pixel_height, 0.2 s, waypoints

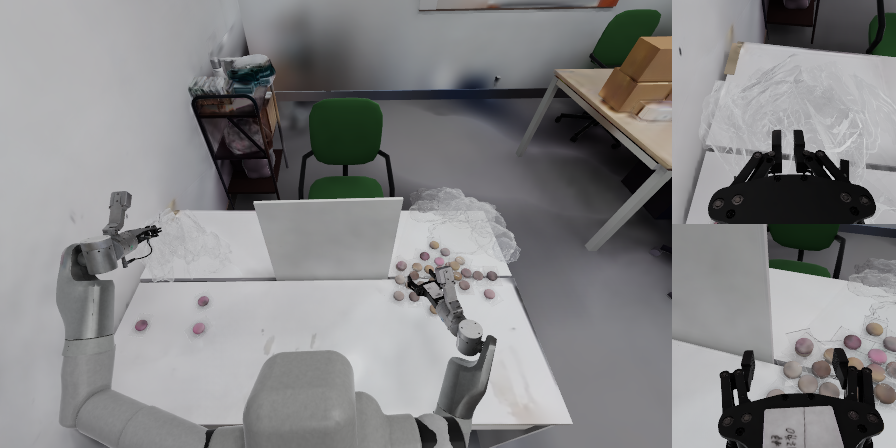R 265 897 551, -28 28 92, 96 -2 29, 70. L -589 739 634, -12 57 81, 99 2 13, 10. Camera 1124, -1 75 66, 100 2 0

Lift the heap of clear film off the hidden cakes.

L161214396508496500490
